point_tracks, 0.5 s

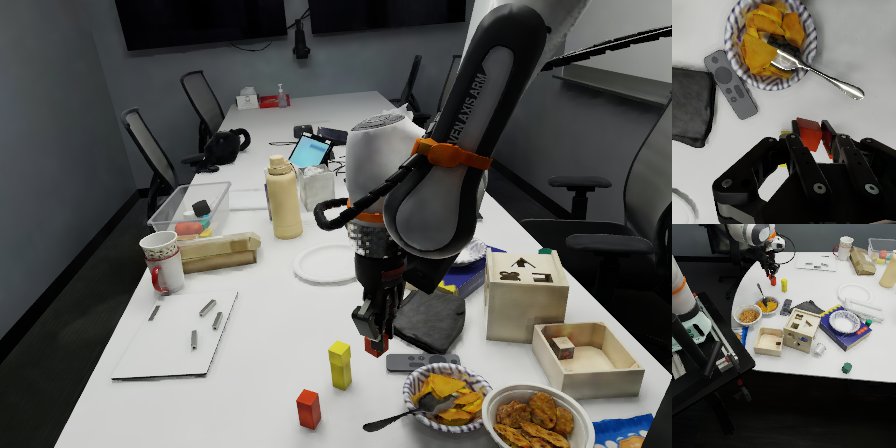R 73 179 715, 7 90 43, -53 39 -75, 31. Camera 625, -8 -90 -42
0: (380.6, 272.3, 0.664)
1: (389.6, 328.5, 0.734)
2: (375.0, 347.2, 0.696)

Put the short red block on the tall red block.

0: (328.1, 287.4, 0.663)
1: (338.1, 347.8, 0.721)
2: (332.2, 355.8, 0.705)
